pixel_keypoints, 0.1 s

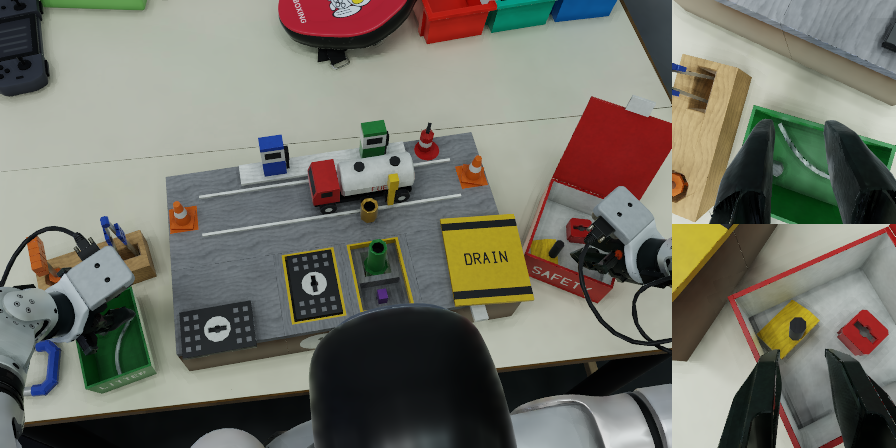R 331 33 850, -41 -8 91, 76 -58 30, 26. L -267 99 788, 35 1 94, 61 76 -23, 26. Camera 849, 0 -47 -88

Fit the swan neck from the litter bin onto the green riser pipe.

R825554500735554499758521501 L189656497272675498254623501
